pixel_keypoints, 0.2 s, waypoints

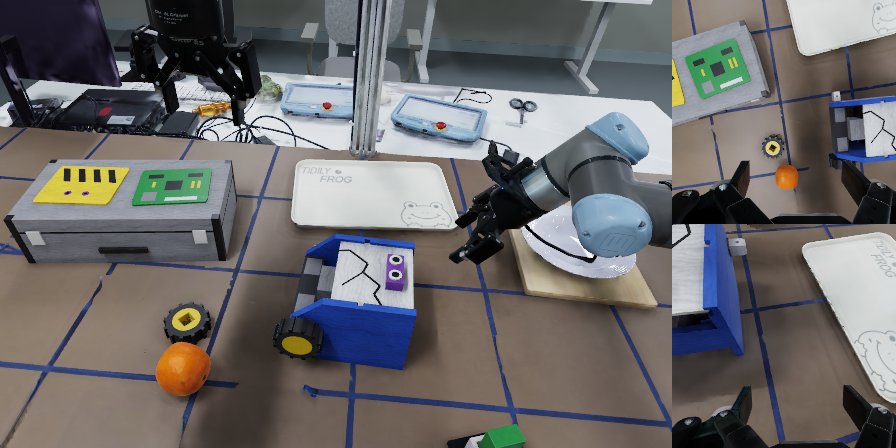R 218 32 800, -52 48 71, 30 -68 67, 87. L -170 -140 573, -5 70 71, 97 20 -13, 88. Camera 642, 4 -76 -65

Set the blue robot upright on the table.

R669491504614570505617503501
